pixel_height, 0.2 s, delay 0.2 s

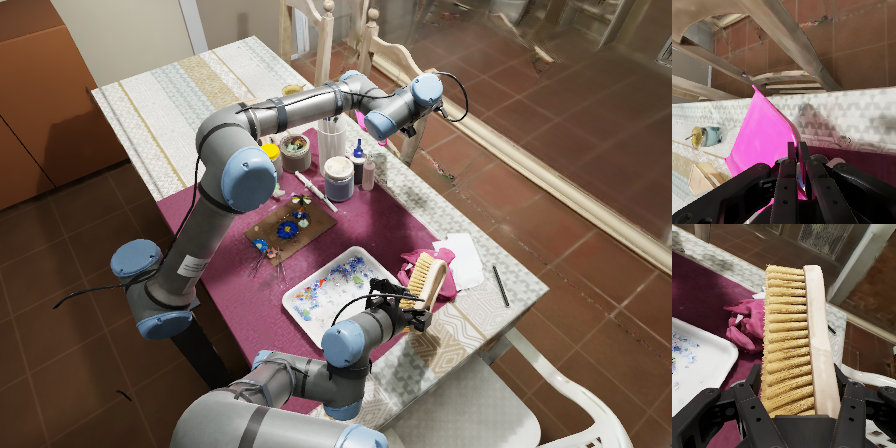R 183 914 465, 58 59 56, 80 -31 -51, 68. L 181 827 1037, -10 80 59, 51 55 -66, 6. Camera 1082, 0 79 62, 100 0 0

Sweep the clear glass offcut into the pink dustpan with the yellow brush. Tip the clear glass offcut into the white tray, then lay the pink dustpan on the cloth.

R409304174500492494460 L398129257501510501494
